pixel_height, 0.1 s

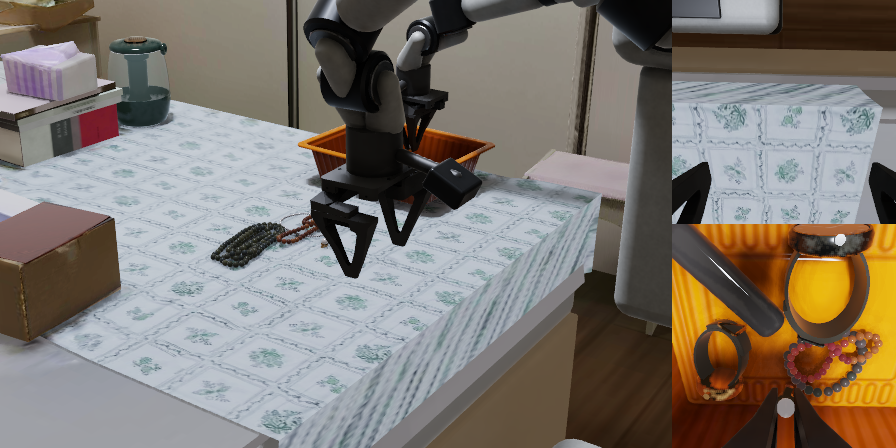R 128 553 1653, 1 100 1, -79 1 61, 9. L 41 440 972, 3 100 0, -56 1 -83, 89. Camera 616, 0 39 92, 100 0 0

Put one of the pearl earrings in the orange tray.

R413153046500499501498 L376251175500500500499
